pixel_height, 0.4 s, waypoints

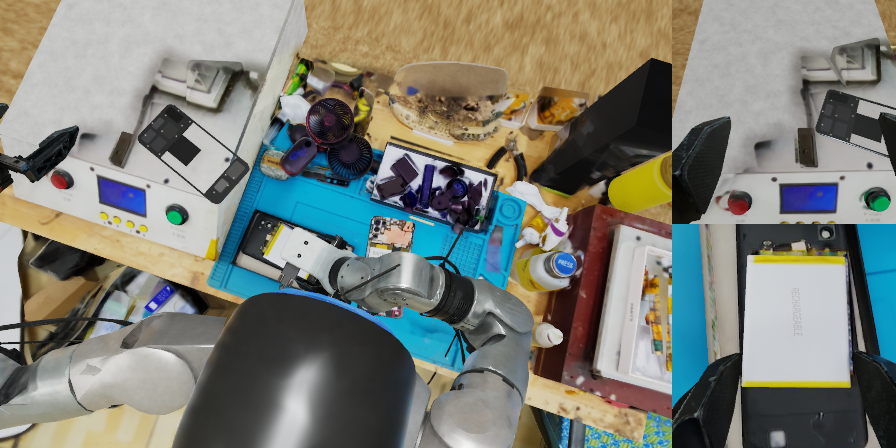R -44 678 75, -52 80 28, 47 0 88, 60. L -330 435 198, 28 53 80, 94 0 -33, 82. Camera 702, 0 98 19, 100 0 0

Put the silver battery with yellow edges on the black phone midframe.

R288210134501498523486 L035122268500500500500
